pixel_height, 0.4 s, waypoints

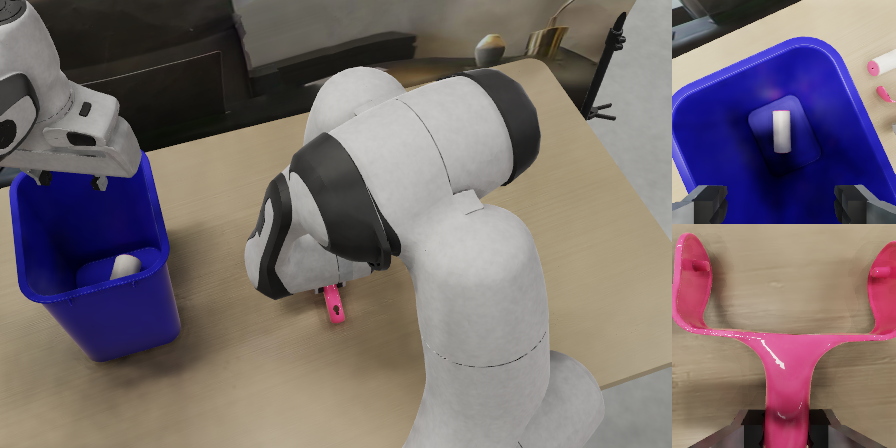R -12 1067 621, 2 100 -8, 95 1 30, 23. L -347 781 612, 0 100 1, 99 1 -10, 61. Camera 1098, 0 82 57, 100 0 0

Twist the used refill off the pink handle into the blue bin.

R329284031500499500477 L070180319498501499501
